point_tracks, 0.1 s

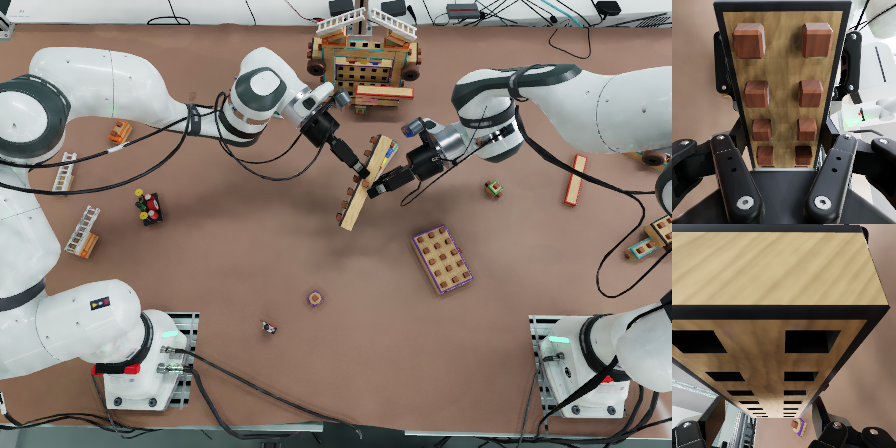R 76 -72 930, -88 47 10, 1 -18 98, 75. L 65 -116 926, 70 70 13, -1 19 -98, 64. Camera 1044, -1 -33 -95
0: (415.6, 167.4, 0.918)
1: (370.4, 194.9, 0.883)
2: (367.6, 190.7, 0.976)
10: (327.4, 135.5, 0.911)
11: (365.4, 174.8, 0.885)
12: (363.1, 172.5, 0.967)

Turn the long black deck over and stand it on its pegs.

0: (414.8, 167.4, 0.920)
1: (369.6, 194.6, 0.888)
2: (367.2, 190.7, 0.977)
10: (327.4, 135.5, 0.911)
11: (364.8, 174.3, 0.904)
12: (363.6, 173.0, 0.948)
